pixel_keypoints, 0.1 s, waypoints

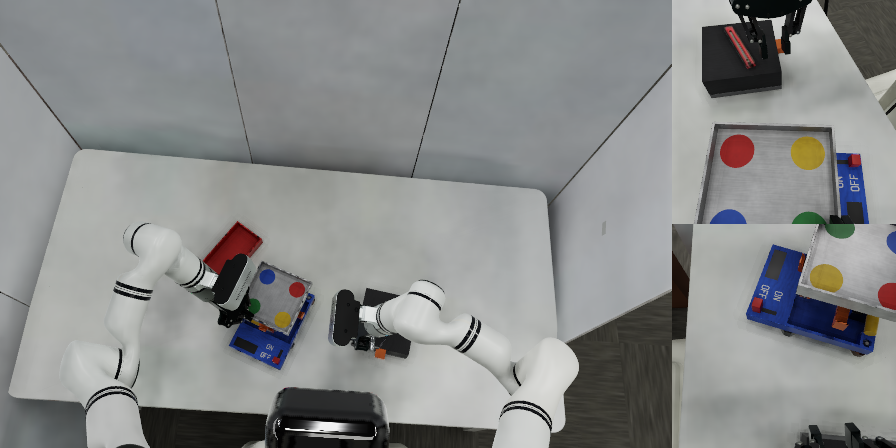R 36 220 1206, -30 28 91, 8 -95 31, 25. L -182 188 1199, 37 49 79, -41 85 -34, 2. Camera 1323, 0 -37 -93

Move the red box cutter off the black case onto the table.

R547636503532665505531636504 L381603501411643502415632500
